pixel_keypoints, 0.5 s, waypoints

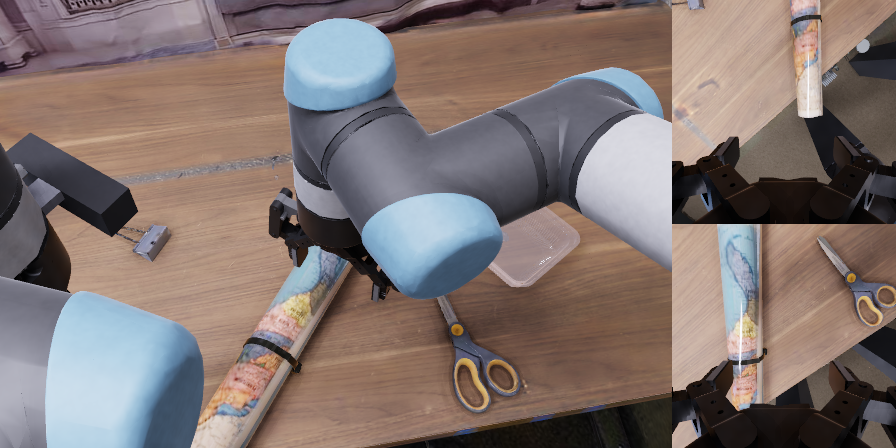R 3 53 669, 0 56 83, 89 37 -26, 85. L -213 101 506, -1 58 81, 85 44 -30, 85. Camera 791, 0 -56 -83

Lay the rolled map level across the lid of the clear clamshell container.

R428542632401595611477647616 L174572500
